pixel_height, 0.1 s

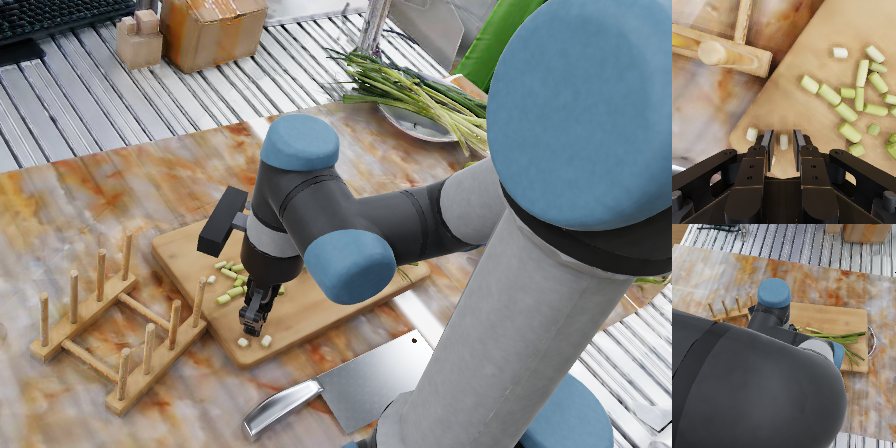R 76 760 598, 0 100 0, 26 0 97, 19. Camera 803, 16 69 71, 97 -23 0

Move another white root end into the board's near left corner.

R255301065500482500509
